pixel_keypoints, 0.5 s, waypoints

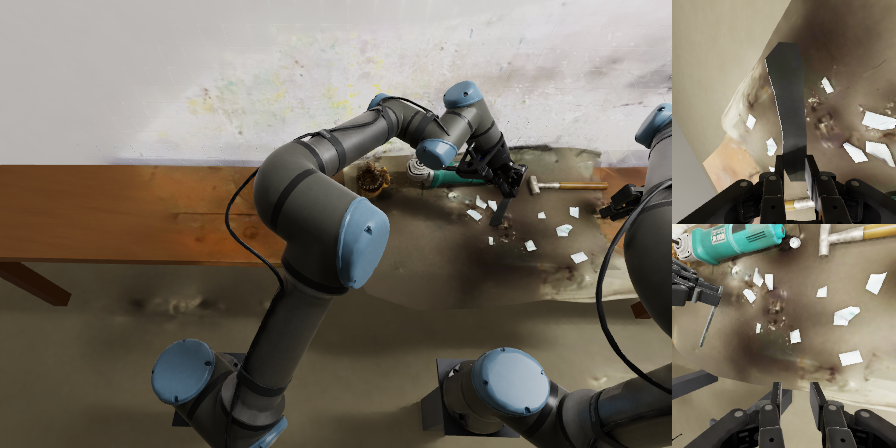R 623 -23 869, -41 42 81, 91 19 36, 30. L 445 -84 983, 56 64 53, -58 -15 80, 23. Camera 953, -1 -53 -85

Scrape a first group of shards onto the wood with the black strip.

R831446500766482502779488499 L646411486662462472670460491
